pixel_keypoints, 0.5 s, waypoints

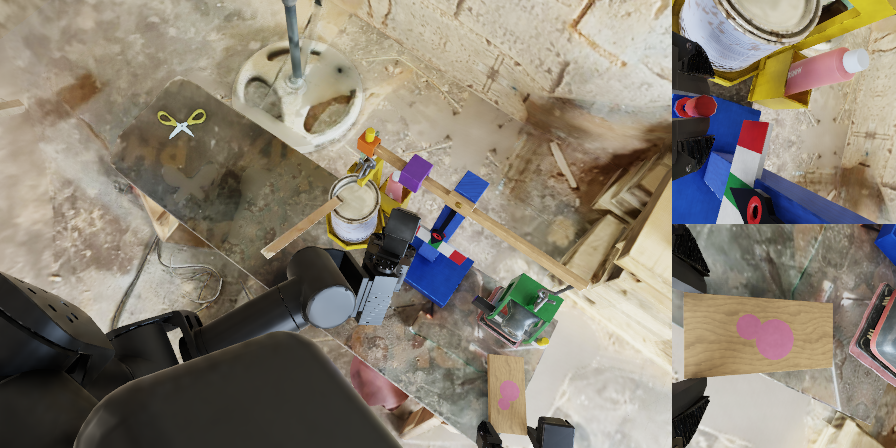R 345 406 890, 5 -16 99, 99 10 -3, 72. L 118 41 914, 23 -27 93, 93 35 -13, 19. Camera 995, 0 -36 -93

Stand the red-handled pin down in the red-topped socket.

R692857500657797499682801501 L548562512560533511552528509
